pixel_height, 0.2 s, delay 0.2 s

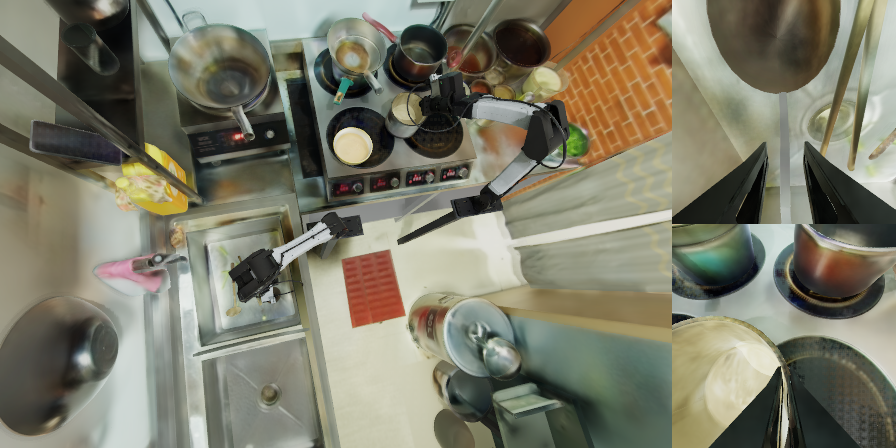R 431 846 715, -24 74 63, 94 0 35, 8. L -201 1235 33, -4 99 15, -98 -1 -18, 38. Camera 1288, 9 97 23, 100 -9 0

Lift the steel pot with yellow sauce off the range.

R422103442500500500492 L268277053500500500502
